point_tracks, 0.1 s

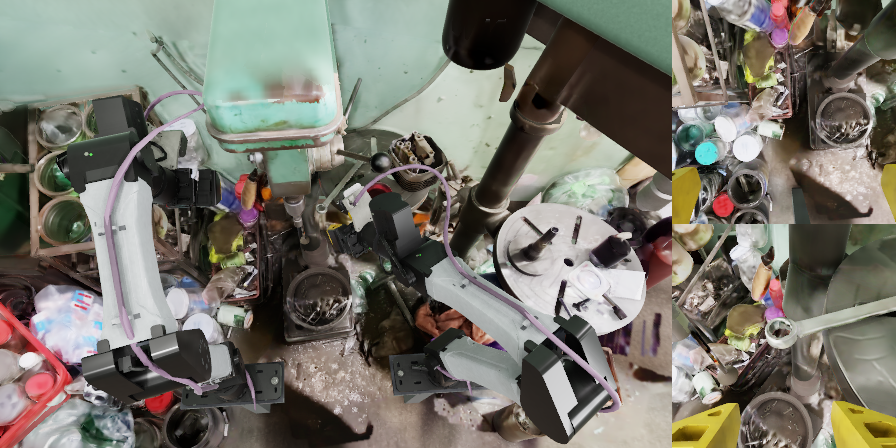R 17 -3 804, -57 -27 78, 76 -54 37, 47. L -279 -54 683, -2 7 100, 100 -6 2, 94. Camera 1245, 0 -52 -85
0: (380.9, 239.7, 0.711)
1: (331.8, 231.1, 0.792)
2: (355.4, 214.3, 0.816)
10: (151.4, 182.2, 0.563)
11: (214.2, 192.3, 0.684)
12: (150.8, 196.3, 0.682)

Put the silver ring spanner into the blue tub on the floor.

0: (370.5, 236.1, 0.721)
1: (321.2, 222.4, 0.794)
2: (344.5, 205.3, 0.817)
